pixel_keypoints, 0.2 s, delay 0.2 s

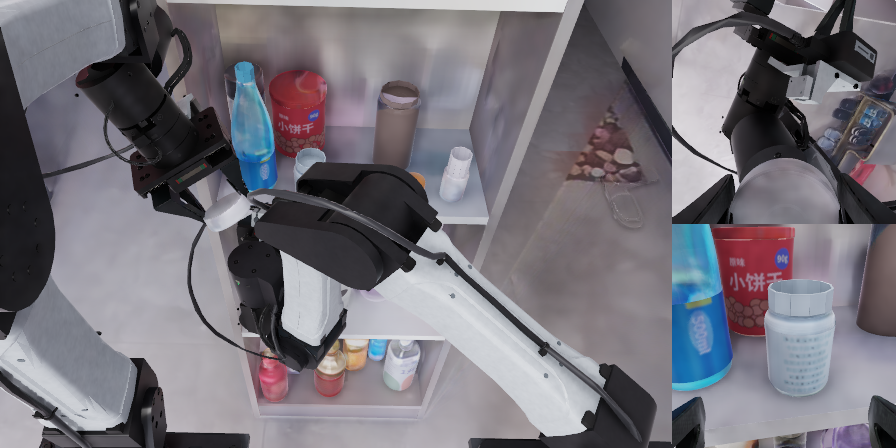R -65 -13 805, 15 -72 68, 99 14 -7, 81. L -128 -26 601, 38 57 73, 86 -50 -5, 51. Camera 283, 2 -65 -76

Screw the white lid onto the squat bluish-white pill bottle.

R443579511429479513497494507 L320348491401449499356478499
